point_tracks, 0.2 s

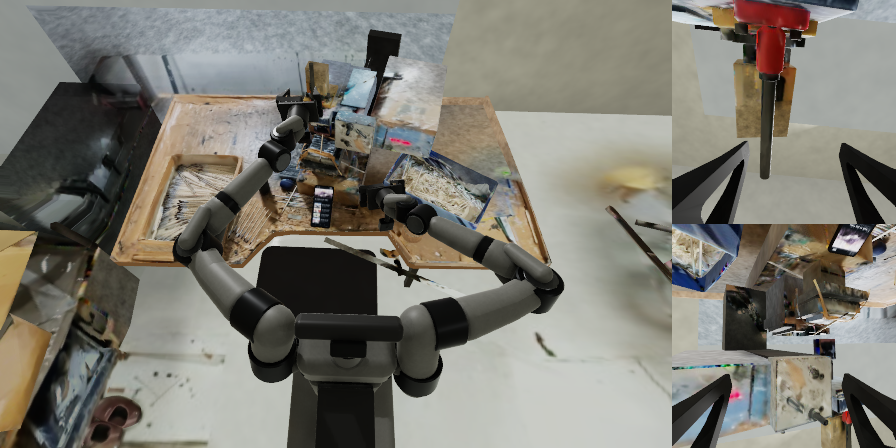R 125 -117 1077, -17 -46 87, -98 17 -10, 89. L -95 -373 990, 5 -84 54, -99 1 10, 74. Camera 1192, -1 -52 -86
0: (388.5, 201.9, 0.972)
1: (393.8, 183.4, 1.083)
2: (359.5, 188.8, 1.071)
10: (297.5, 121.1, 0.925)
11: (286.0, 92.8, 0.995)
12: (318.7, 91.4, 0.985)

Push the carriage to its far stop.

0: (388.5, 201.9, 0.972)
1: (393.8, 183.4, 1.083)
2: (359.5, 188.9, 1.071)
10: (296.1, 125.9, 0.935)
11: (282.7, 98.9, 1.008)
12: (318.1, 95.9, 0.995)
